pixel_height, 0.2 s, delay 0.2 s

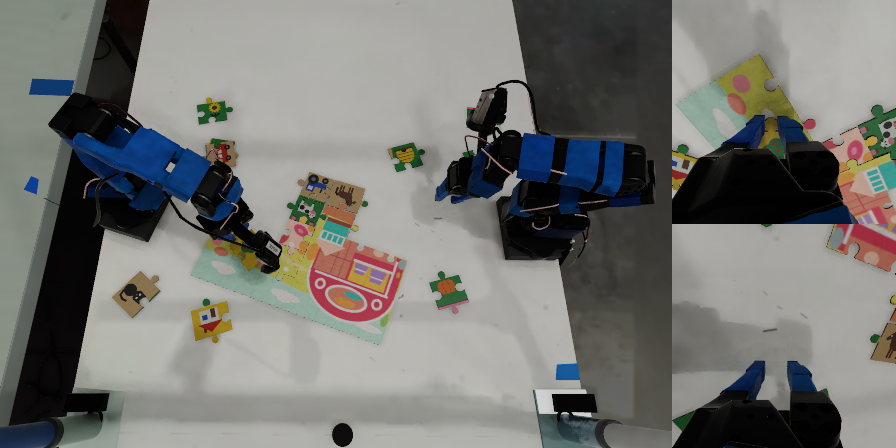R 179 578 277, -20 98 6, -98 -20 5, 18. L -143 596 227, 0 100 0, 76 0 65, 10. Camera 636, 1 93 37, 100 -1 0

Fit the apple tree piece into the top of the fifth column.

R445196058500500500499 L250211029499449498498
